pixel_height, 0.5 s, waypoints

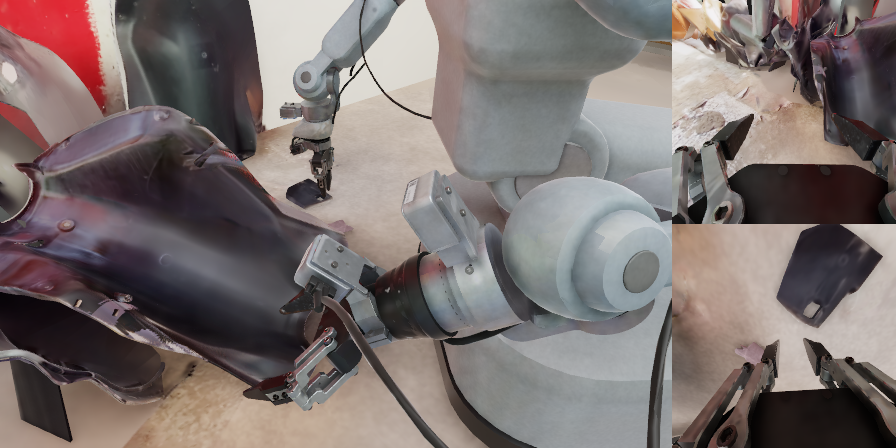R -29 688 1130, 9 99 -3, 29 1 96, 35. L -71 374 318, -80 57 19, 22 -1 97, 101. Camera 750, 0 58 82, 100 0 0

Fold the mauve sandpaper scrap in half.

R328193064498478488501
